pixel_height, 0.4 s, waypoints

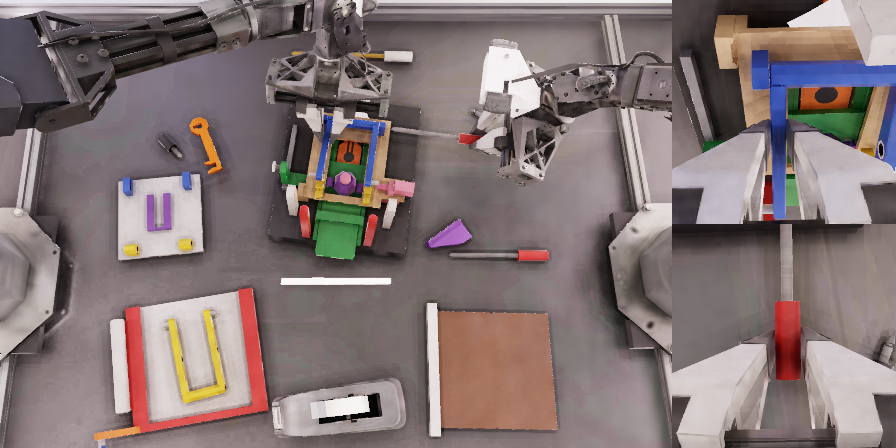R 209 738 348, -51 86 8, 16 0 99, 13. L -2 727 351, -1 96 -29, 99 -3 -14, 8. Camera 798, 1 96 30, 100 -1 0

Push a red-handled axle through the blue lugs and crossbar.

R481136067502501502487 L328133071501499501492
